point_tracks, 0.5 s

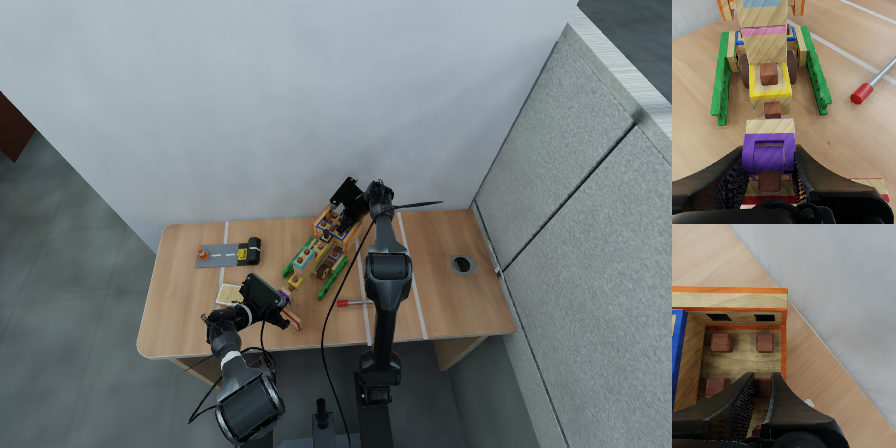R 24 -18 1121, -41 27 87, 54 -70 47, 13. L -155 208 981, 47 -9 88, 78 51 -36, 31. Camera 1026, 0 -56 -83
0: (361.5, 206.7, 1.017)
1: (340.8, 222.0, 1.113)
2: (346.3, 214.8, 1.129)
10: (251.3, 312.2, 0.876)
11: (287.2, 304.1, 0.972)
12: (274.0, 293.4, 0.991)

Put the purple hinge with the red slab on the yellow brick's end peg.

0: (361.6, 206.7, 1.017)
1: (342.0, 220.5, 1.116)
2: (345.3, 216.2, 1.126)
10: (251.2, 310.8, 0.875)
11: (283.2, 299.3, 0.977)
12: (278.0, 295.2, 0.984)
